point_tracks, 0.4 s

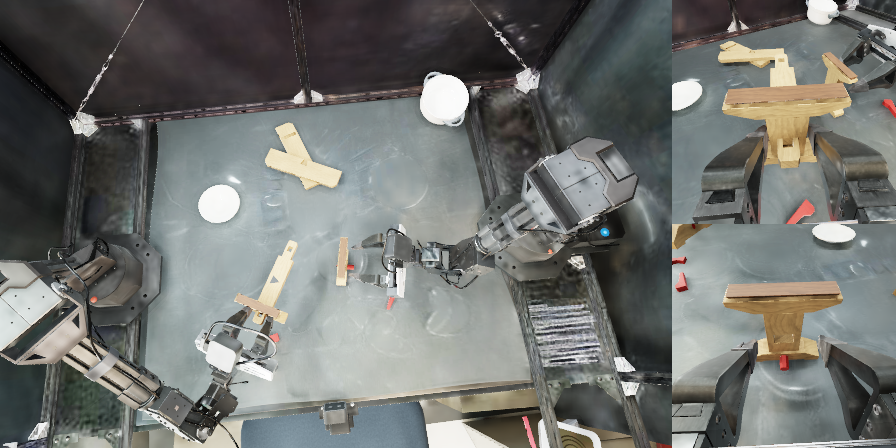R 43 82 883, -92 5 38, 8 -95 30, 53. L -145 169 777, 36 -72 59, 93 35 -14, 33. Camera 923, -2 -31 -95
0: (410.2, 260.9, 0.837)
1: (354.4, 278.1, 0.872)
2: (356.6, 245.3, 0.894)
10: (228.3, 370.7, 0.706)
11: (273.2, 317.3, 0.773)
12: (248.1, 306.8, 0.781)

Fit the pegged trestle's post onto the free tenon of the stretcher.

0: (403.2, 261.1, 0.843)
1: (347.9, 278.4, 0.876)
2: (350.1, 245.5, 0.898)
10: (228.3, 370.7, 0.707)
11: (265.3, 314.0, 0.775)
12: (255.9, 310.1, 0.778)
